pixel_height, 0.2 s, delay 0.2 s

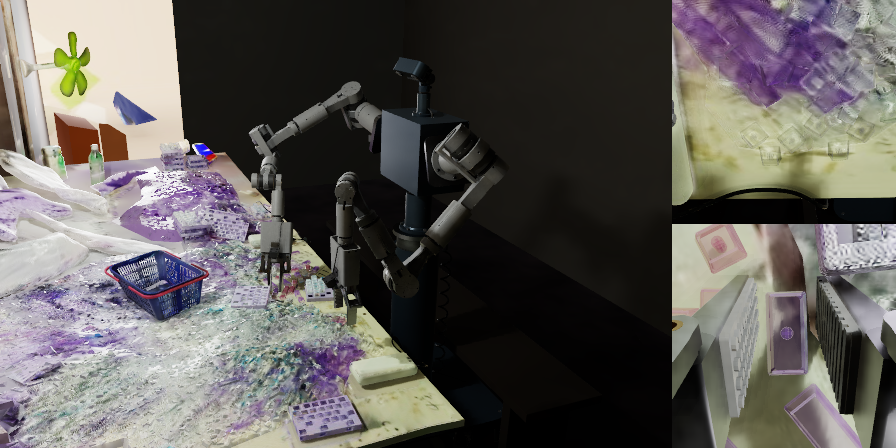R -186 817 1680, -3 91 -41, -100 0 6, 23. L 22 731 1340, 0 100 1, -34 -1 94, 81. Camera 841, 0 34 94, 100 0 0

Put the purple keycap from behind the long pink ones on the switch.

R275287022500501500495 L345315109500500500500
